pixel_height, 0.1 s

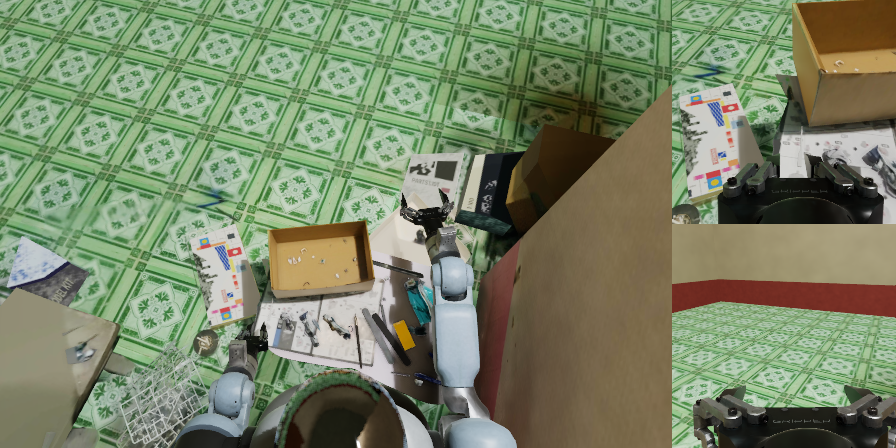R 223 1100 596, -13 28 95, 99 -1 14, 104. L -244 1277 256, 3 73 69, 100 0 -3, 27. Camera 1357, -1 91 41, 100 2 0

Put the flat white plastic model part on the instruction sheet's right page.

L263324065498497499499
